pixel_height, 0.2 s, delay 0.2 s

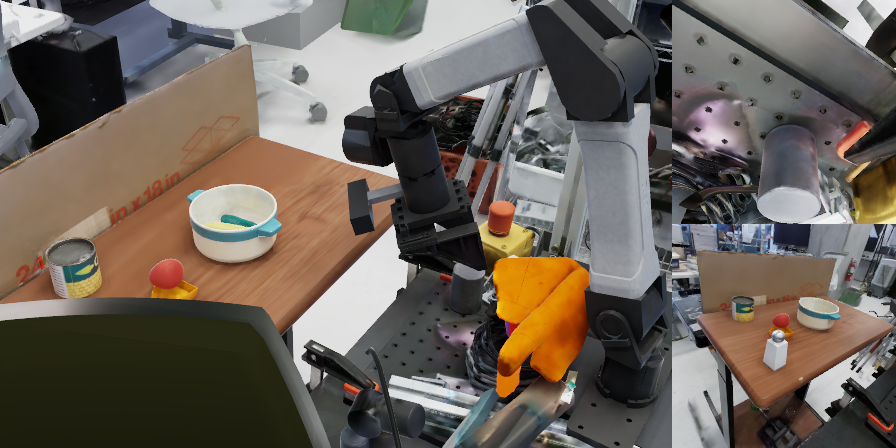R 187 623 875, 29 96 -1, -2 2 100, 65. Camera 687, 0 56 83, 100 0 0

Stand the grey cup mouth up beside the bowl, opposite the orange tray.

R487239077502498500501
